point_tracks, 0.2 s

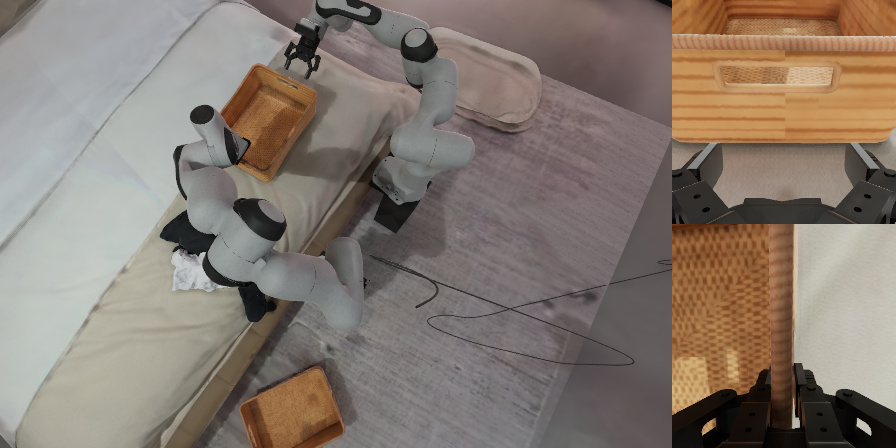R -375 -244 1262, 0 19 98, -48 86 -17, 10. L -165 -626 1391, -44 86 26, -87 -48 8, 85. Camera 1735, 0 -25 -97
0: (225.9, 145.5, 1.144)
1: (238.4, 155.6, 1.264)
2: (234.1, 162.3, 1.259)
10: (308.5, 43.9, 1.359)
11: (285.3, 67.3, 1.395)
12: (307.2, 78.4, 1.386)

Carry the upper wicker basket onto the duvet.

0: (227.1, 146.8, 1.154)
1: (238.5, 157.9, 1.273)
2: (235.6, 162.3, 1.270)
10: (308.5, 43.9, 1.360)
11: (285.3, 67.2, 1.395)
12: (307.3, 78.4, 1.386)
